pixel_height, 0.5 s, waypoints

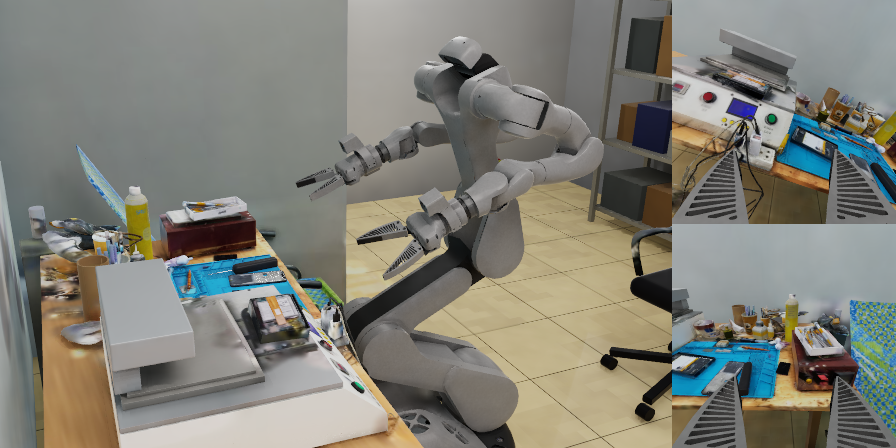R -88 636 2033, -88 35 -32, -35 0 94, 119. L 87 653 1560, -87 39 -30, -43 -32 84, 119. Camera 814, 0 34 94, 100 0 0

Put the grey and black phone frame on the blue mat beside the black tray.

L354256159493520485467
